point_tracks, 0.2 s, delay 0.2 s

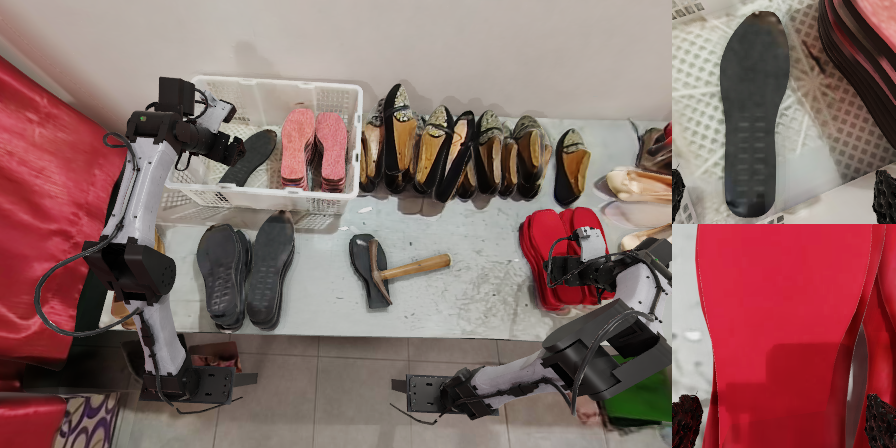R 563 102 881, -5 -4 100, 100 -6 5, 83. L -265 -189 857, 26 -8 96, 89 40 -21, 93. Camera 916, 1 -38 -92
0: (601.4, 273.8, 0.761)
1: (542.8, 266.5, 0.878)
2: (582.5, 263.8, 0.884)
10: (194.4, 138.5, 0.741)
11: (246.0, 154.2, 0.845)
12: (207.3, 137.7, 0.868)

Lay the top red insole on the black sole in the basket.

0: (601.0, 272.7, 0.762)
1: (542.6, 265.5, 0.879)
2: (581.8, 262.9, 0.884)
10: (193.8, 138.5, 0.739)
11: (245.3, 154.5, 0.844)
12: (205.7, 137.8, 0.866)
